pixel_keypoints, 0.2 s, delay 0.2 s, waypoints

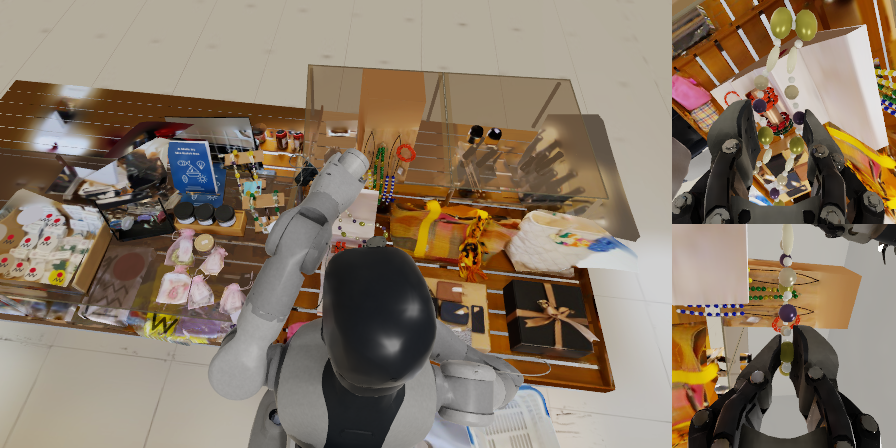R 118 46 1233, -24 -88 40, -6 -40 -91, 6. L -21 -68 1287, -21 28 94, 56 -75 35, 39. Camera 1491, 2 -53 -85

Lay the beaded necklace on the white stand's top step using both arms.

R550578500538524497539521504 L502448500502452505485484495
